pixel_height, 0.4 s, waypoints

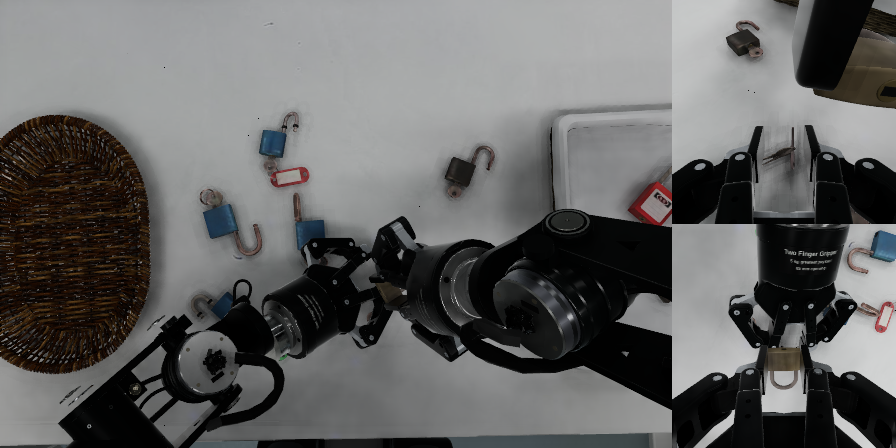R 42 580 1, -34 94 0, -47 -17 87, 29. L 47 681 31, 71 56 43, 52 0 -85, 33. Camera 703, -2 99 12, 100 2 0

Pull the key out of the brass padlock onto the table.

R390289122500500500471 L387266021500500500501
